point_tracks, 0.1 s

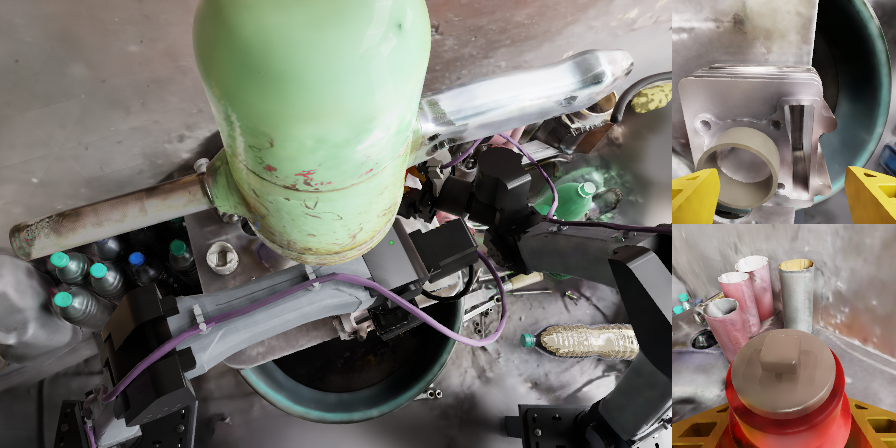R 91 -78 796, -85 -33 41, 48 -81 34, 46. L 71 105 719, 7 27 96, 39 88 -28, 64. Camera 824, 0 -36 -93
0: (462.7, 198.7, 0.746)
1: (383.1, 191.8, 0.784)
2: (401.0, 160.3, 0.807)
10: (386.8, 282.4, 0.603)
11: (396.8, 321.9, 0.707)
12: (372.6, 269.3, 0.730)

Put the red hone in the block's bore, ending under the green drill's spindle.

0: (464.7, 194.8, 0.735)
1: (386.7, 182.5, 0.776)
2: (398.9, 160.7, 0.790)
10: (381.9, 297.1, 0.615)
11: (395.3, 335.1, 0.717)
12: (369.1, 283.3, 0.742)
